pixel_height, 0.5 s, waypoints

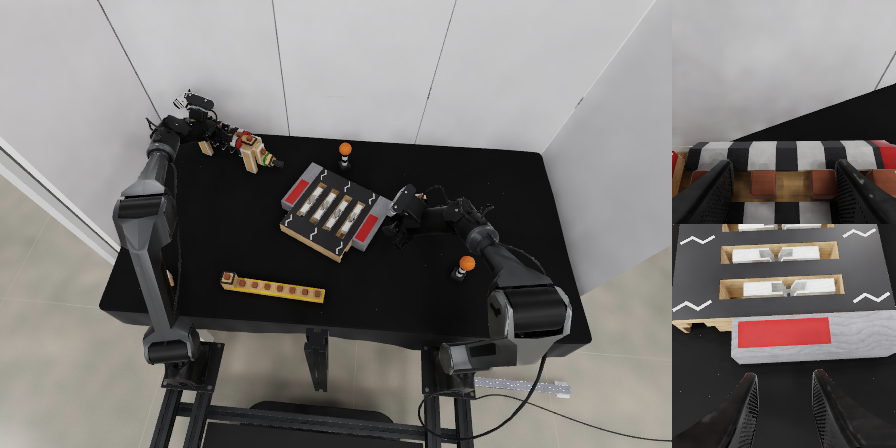R 151 808 462, -54 77 35, 55 0 84, 32. L -309 799 771, 31 64 70, 91 2 -42, 56. Camera 922, 2 87 50, 100 -2 0

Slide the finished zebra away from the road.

R391225114500500500501 L218126149499500497501
